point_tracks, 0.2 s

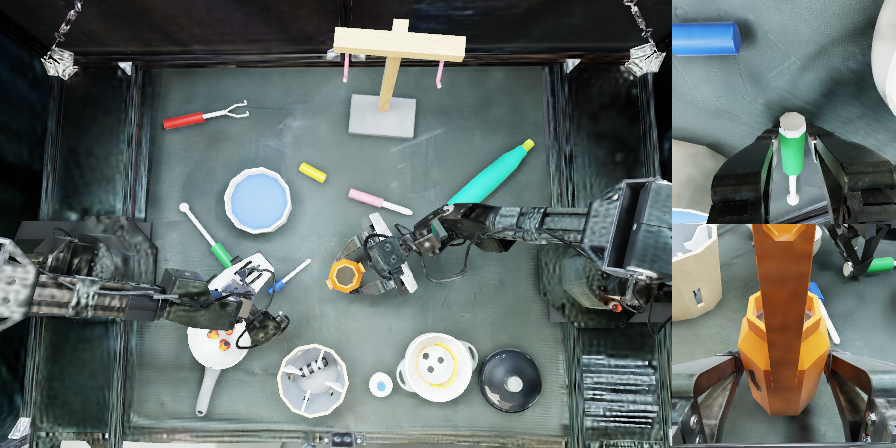R 19 95 789, -80 46 38, -45 -88 11, 56. L -199 89 828, -17 -13 98, -77 64 -5, 20. Camera 843, -3 -11 -99
0: (402.3, 246.6, 0.744)
1: (355.8, 293.8, 0.785)
2: (337.0, 256.9, 0.793)
10: (229.1, 286.8, 0.711)
11: (225.5, 276.5, 0.827)
12: (241.4, 263.3, 0.829)

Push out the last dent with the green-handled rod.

0: (402.3, 246.6, 0.744)
1: (350.7, 283.7, 0.787)
2: (342.1, 266.8, 0.791)
10: (225.3, 288.5, 0.683)
11: (226.3, 274.2, 0.800)
12: (234.6, 267.3, 0.801)
